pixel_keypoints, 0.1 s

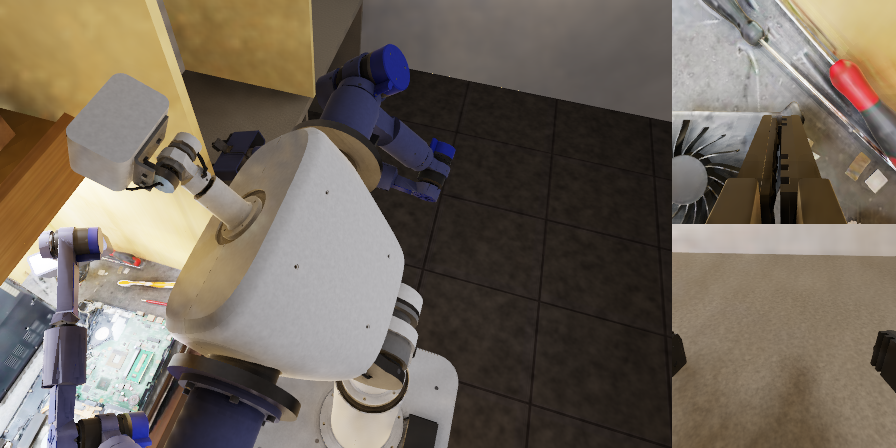R -355 -190 1316, -88 -4 48, 31 -80 50, 82. L -608 85 1131, -27 17 95, 87 -39 32, 2. Camera 1058, 0 -55 -83

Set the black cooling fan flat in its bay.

R408398500366420500383380500 L244544482259550483253553485
